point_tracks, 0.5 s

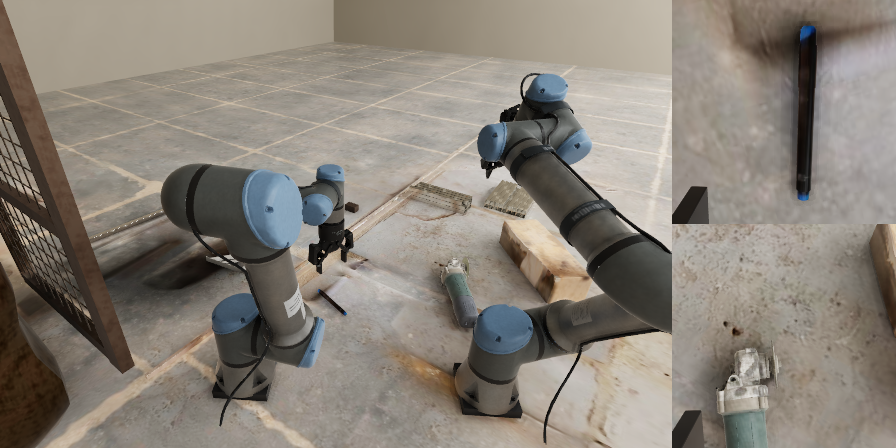R 463 -130 1140, 4 51 86, 100 4 -7, 88. L -13 130 1251, 0 86 51, 79 -31 53, 87. Camera 900, 0 -86 -51
0: (518.8, 147.6, 1.037)
1: (484.2, 176.1, 1.144)
2: (524.3, 177.3, 1.136)
10: (331.4, 233.4, 1.189)
11: (345.4, 260.7, 1.279)
12: (317.3, 273.8, 1.223)

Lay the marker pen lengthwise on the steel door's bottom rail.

10: (331.2, 259.9, 1.246)
11: (344.9, 284.5, 1.334)
12: (317.5, 297.8, 1.279)
